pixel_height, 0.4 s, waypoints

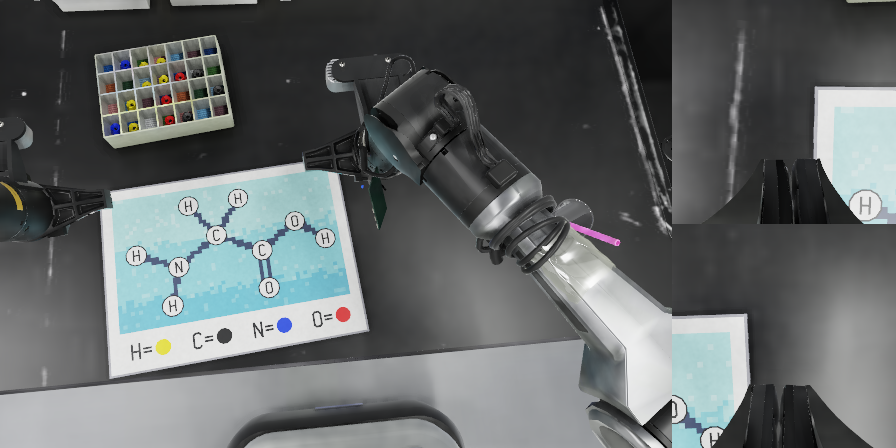R 60 538 231, -6 96 27, 98 1 19, 0. L -302 559 164, -5 96 27, 98 0 19, 0. Camera 632, 4 96 27, 100 -4 0

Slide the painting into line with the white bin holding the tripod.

R366171070500500500500 L064222058500500501500
